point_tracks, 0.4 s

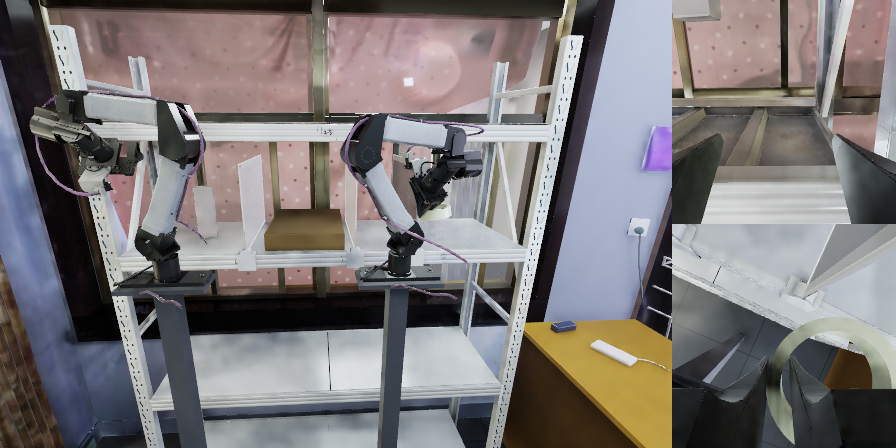R 262 -37 956, -25 48 84, 88 -26 41, 16. L -619 -194 916, -7 29 96, -100 1 -7, 87. Camera 405, 0 -96 -29
0: (442.7, 189.6, 0.855)
1: (417.1, 213.4, 0.949)
2: (426.1, 210.5, 0.963)
10: (97.5, 135.1, 0.801)
11: (105.6, 157.9, 0.912)
12: (143.7, 158.1, 0.920)

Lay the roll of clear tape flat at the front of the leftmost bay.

0: (417.0, 178.3, 0.858)
1: (392.7, 207.9, 0.933)
2: (396.8, 206.5, 0.946)
10: (97.5, 135.1, 0.801)
11: (105.6, 157.8, 0.912)
12: (143.7, 158.1, 0.920)
